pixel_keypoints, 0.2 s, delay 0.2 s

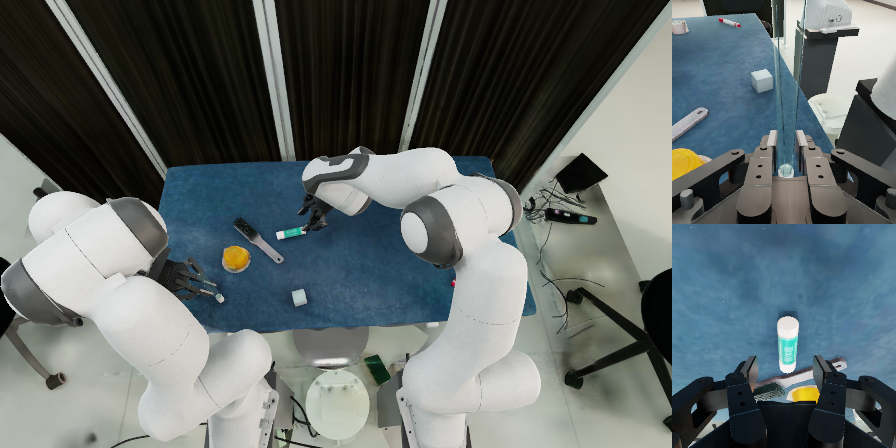R -98 -13 1235, -57 50 65, 23 86 -45, 50. L -357 178 1097, 85 39 36, -20 86 -47, 16. Camera 1160, 1 -47 -88

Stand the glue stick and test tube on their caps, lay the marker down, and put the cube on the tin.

R484474521462490519466518520 L331575508371604510375590506
